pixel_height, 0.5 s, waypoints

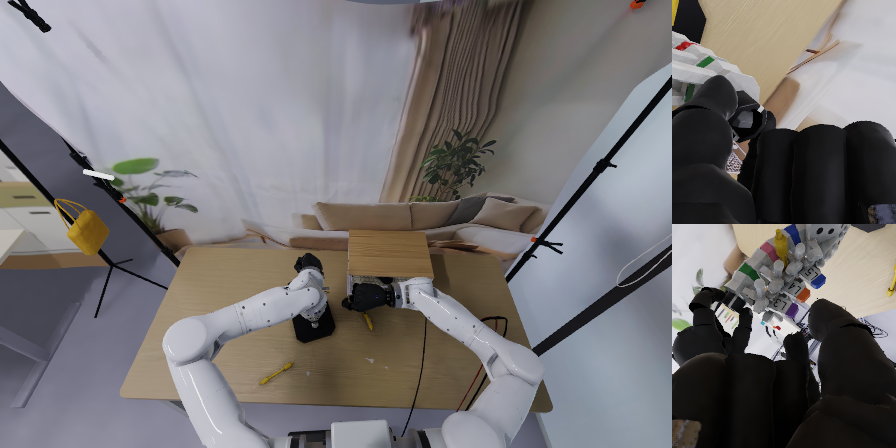R 61 959 506, -55 83 -1, 83 55 -8, 17, tips 5 -132 204, 13 -151 195, -20 -127 106, -7 -125 94, 13 -116 90. L -98 952 609, -26 96 10, 8 -8 99, 28, tips -17 134 207, 1 167 201, -19 130 105, -5 128 94, 12 123 87. Camera 1270, 1 74 67, 100 -1 0

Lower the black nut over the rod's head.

R350302311500500500502t501499500i500500500 L306276318501471497486t499500500i500501500
